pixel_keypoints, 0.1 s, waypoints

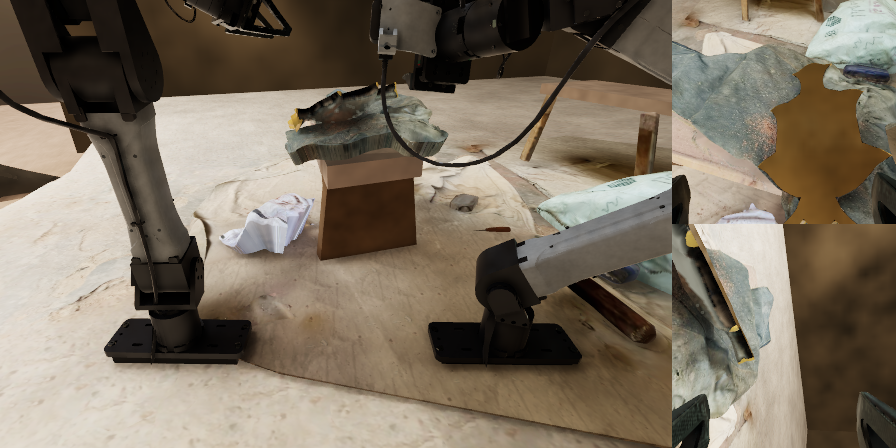R 109 -248 523, -34 -28 90, 5 -96 -28, 74. L -102 -322 614, 82 24 53, 42 39 -82, 88. Camera 425, -1 -89 -46

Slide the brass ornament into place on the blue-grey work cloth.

R631226507574306508574195506 L366148498449206495429212502
